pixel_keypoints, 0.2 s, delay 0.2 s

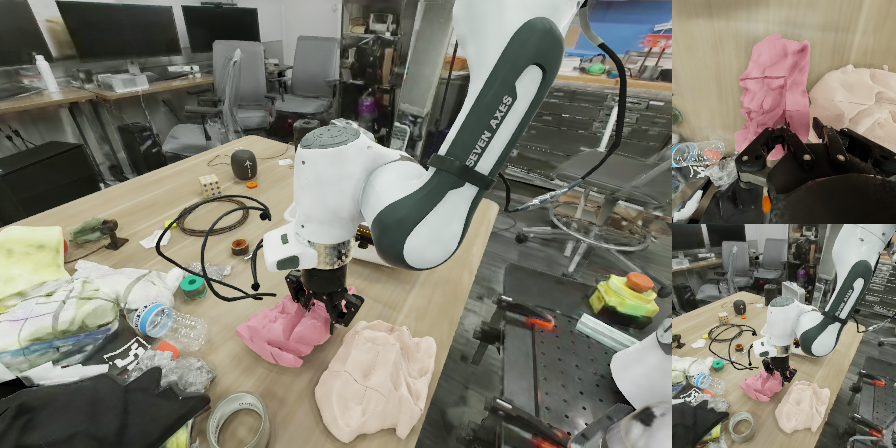R -25 176 545, -5 81 58, 88 31 -37, 46. Camera 545, 2 -81 -58

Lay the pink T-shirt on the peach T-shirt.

R490494318470575351509600338
